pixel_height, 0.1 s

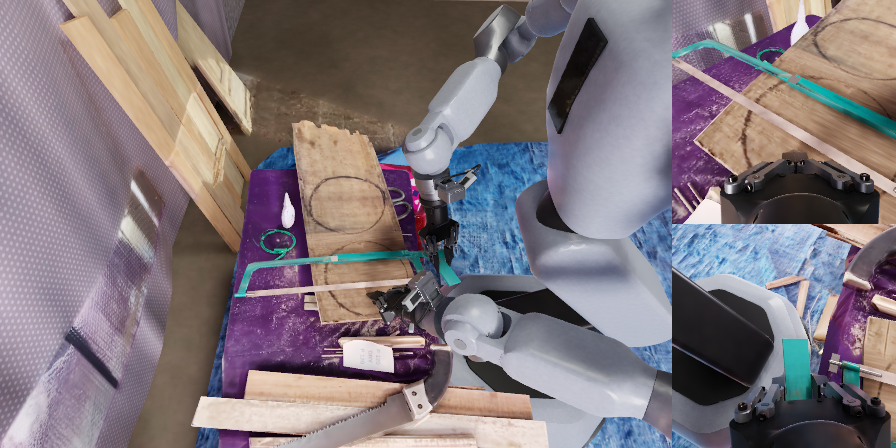R 248 890 557, 20 88 -43, -90 -1 -44, 28. L 69 878 477, -52 66 55, 73 1 68, 0. Camera 938, 0 79 61, 100 0 0

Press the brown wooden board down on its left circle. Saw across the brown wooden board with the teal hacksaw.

R440254059499499501472 L370298052499500498500
